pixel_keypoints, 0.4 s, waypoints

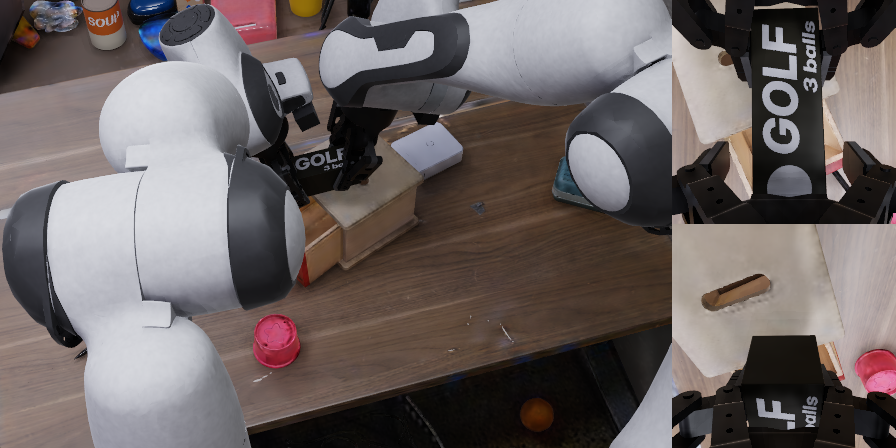R 4 -78 1354, -33 65 68, 30 76 -58, 39. L -60 -64 1341, 32 48 81, 29 77 -57, 78. Camera 1212, 0 -60 -80

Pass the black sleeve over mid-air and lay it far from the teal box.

R533323500500409492505424509 L424359501464453509453410491
